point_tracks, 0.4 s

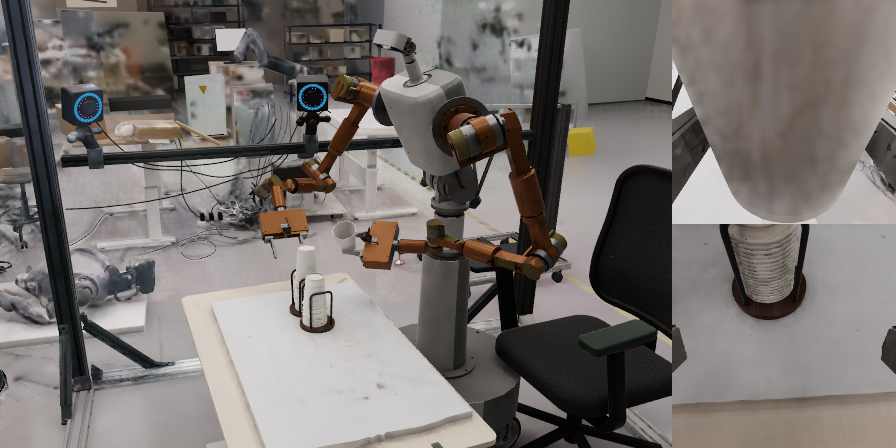R -156 96 2113, 21 87 -44, -96 10 -26, 84. L 41 62 2048, -94 -4 35, 24 -79 56, 58. Camera 976, 0 -94 -34
0: (282.7, 221.5, 2.166)
1: (304.2, 251.3, 2.127)
2: (273.5, 254.7, 2.100)
10: (384.8, 245.2, 2.007)
11: (351.6, 233.6, 2.070)
12: (346.0, 253.3, 2.026)

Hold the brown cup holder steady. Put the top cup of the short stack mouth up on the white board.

10: (375.0, 262.6, 2.060)
11: (345.6, 255.8, 2.142)
12: (336.8, 266.7, 2.080)
